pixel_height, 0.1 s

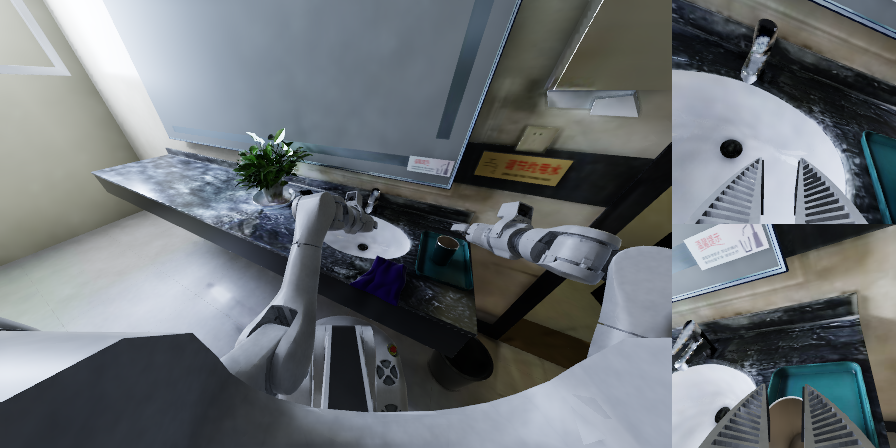R 430 402 516, 6 52 85, 91 32 -26, 33. L 140 459 615, 46 61 64, 89 -32 -33, 32. Base. Camera 569, 0 59 81, 100 0 0

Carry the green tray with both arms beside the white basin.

R475241153498505504501 L385233103495506496502 B500500500
